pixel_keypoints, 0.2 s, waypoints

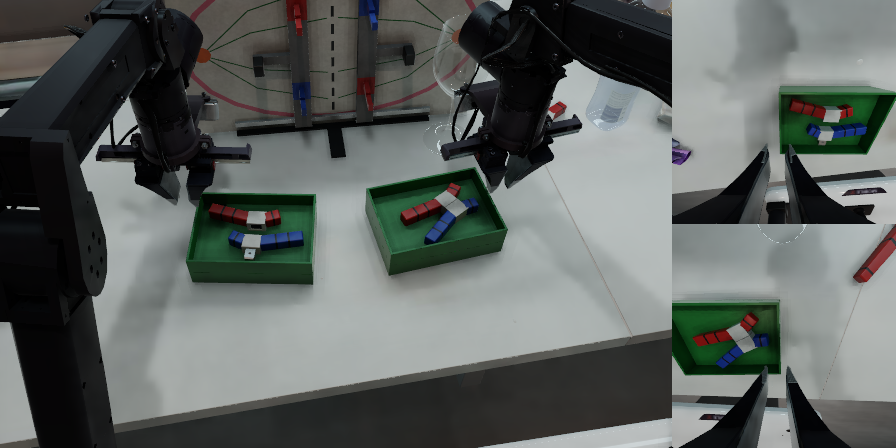R 206 -53 818, 1 60 80, 97 -20 14, 18. L -183 -32 798, 0 61 79, 100 2 -1, 19. Camera 715, 0 -61 -79

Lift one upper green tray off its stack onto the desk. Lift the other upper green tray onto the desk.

R686334495653446494678438493 L332356497365465496337464496
